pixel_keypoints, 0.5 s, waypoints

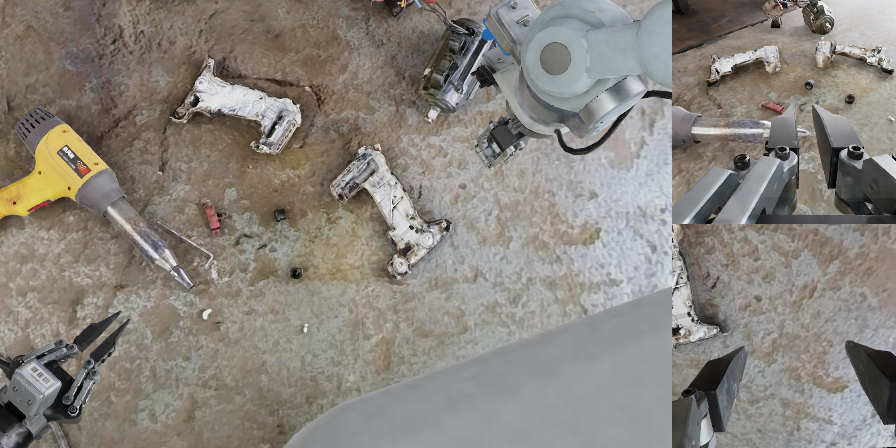R 203 -88 1085, 0 19 98, 86 -51 10, 66. L -239 108 1047, 62 -65 45, 76 64 -13, 12. Camera 1189, 0 -20 -98

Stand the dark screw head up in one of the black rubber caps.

done
